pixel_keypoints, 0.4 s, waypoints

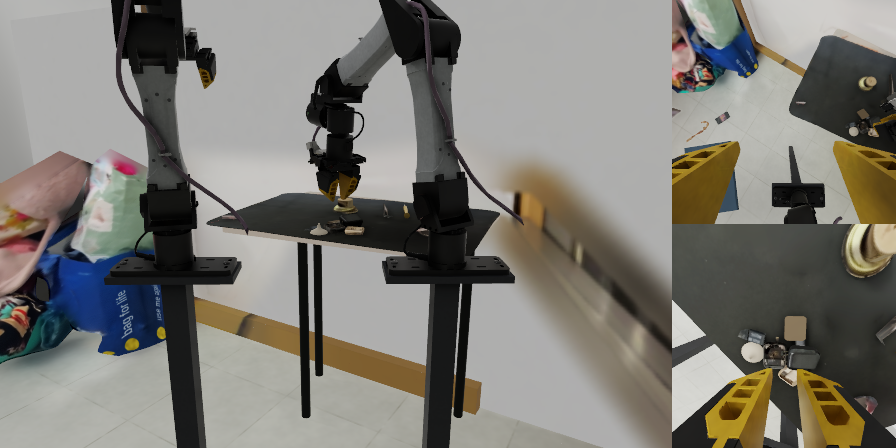R 3 -65 1115, -5 93 37, 86 -15 48, 24. L -322 -293 1038, 0 71 71, 100 -1 1, 94. Camera 312, 0 -96 -27

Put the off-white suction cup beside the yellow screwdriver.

R492375476478458474497454481 L332204500373289500318290500
